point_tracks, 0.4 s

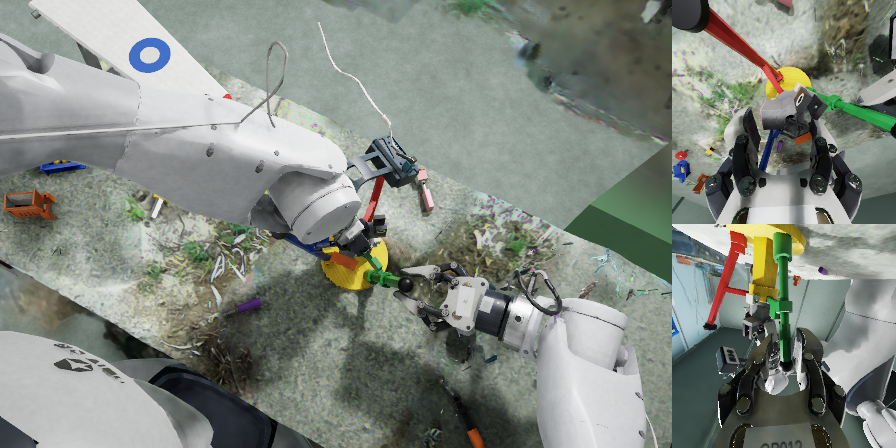R 93 82 858, -89 -28 37, -34 93 -13, 27. L 21 6 882, 22 18 96, 58 77 -28, 71. Camera 956, 0 -34 -94
0: (487.7, 311.2, 0.814)
1: (408.7, 266.8, 0.861)
2: (397.5, 299.0, 0.855)
10: (332.1, 211.4, 0.767)
11: (369.8, 253.2, 0.870)
12: (332.6, 204.1, 0.895)

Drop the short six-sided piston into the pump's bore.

0: (503.6, 316.5, 0.807)
1: (423.4, 271.1, 0.855)
2: (412.0, 303.9, 0.849)
10: (328.8, 207.6, 0.746)
11: (368.1, 250.7, 0.849)
12: (329.9, 200.2, 0.874)
